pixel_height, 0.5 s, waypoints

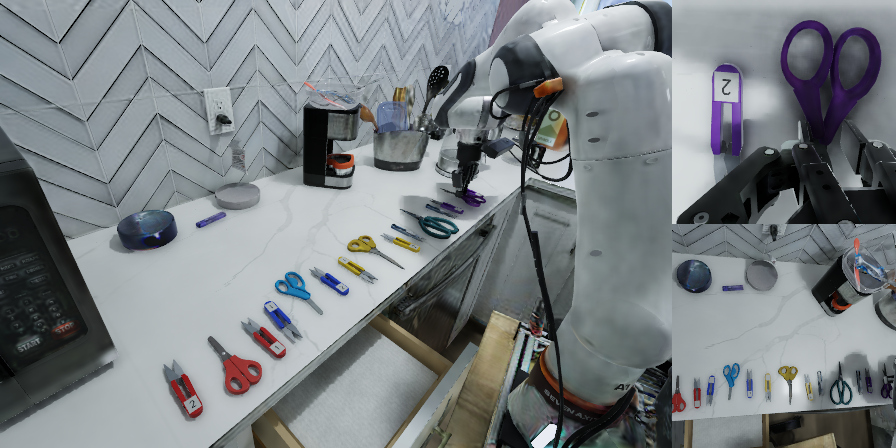R 426 451 936, 7 100 -6, -70 0 -72, 28. Camera 478, 3 53 85, 100 -5 0

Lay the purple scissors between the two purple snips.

R460195019500500500472
